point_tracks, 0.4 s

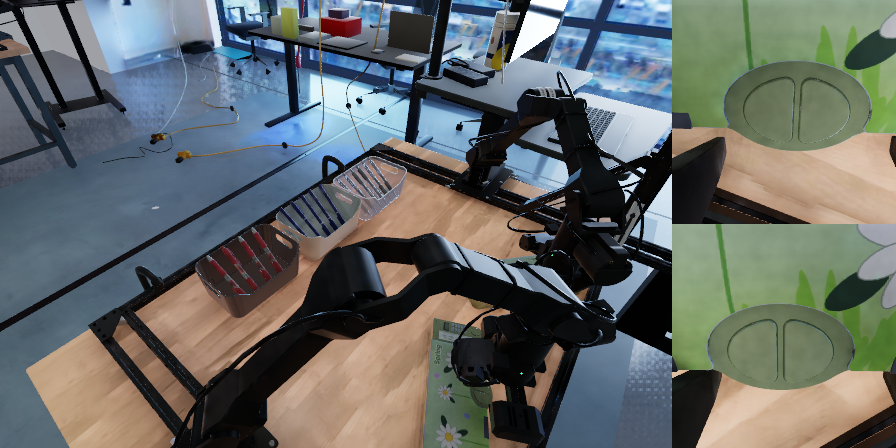R 429 152 751, 0 79 62, 99 -10 13, 80. L 263 279 594, 2 77 64, 21 -63 75, 80. Camera 629, 0 -77 -64
0: (566.6, 254.9, 0.677)
1: (521.4, 300.6, 0.744)
2: (565.5, 294.5, 0.758)
10: (519.2, 355.4, 0.517)
11: (493.7, 366.6, 0.631)
12: (501.1, 426.8, 0.556)

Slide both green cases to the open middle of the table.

0: (555.8, 240.8, 0.708)
1: (515.1, 287.9, 0.771)
2: (551.3, 275.6, 0.799)
10: (490.2, 354.7, 0.520)
11: (474.9, 367.8, 0.631)
12: (465.3, 423.3, 0.562)
